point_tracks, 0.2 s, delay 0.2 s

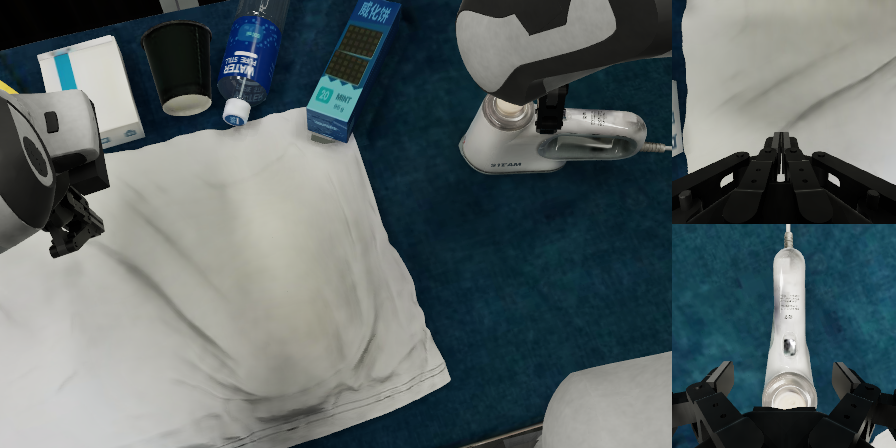R 230 -145 851, 17 41 90, -13 91 -39, 85. L -264 -1 832, 16 36 92, 28 88 -39, 1. Camera 849, 0 -40 -92
0: (555.9, 20.5, 0.743)
1: (548.4, 51.4, 0.872)
2: (546.3, 133.0, 0.830)
10: (28.6, 176.8, 0.721)
11: (89.3, 232.1, 0.828)
12: (86.2, 214.4, 0.836)

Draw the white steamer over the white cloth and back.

0: (551.4, 57.6, 0.786)
1: (544.0, 87.6, 0.912)
2: (543.6, 156.5, 0.875)
10: (28.6, 176.9, 0.721)
11: (89.1, 231.7, 0.828)
12: (86.2, 215.2, 0.836)
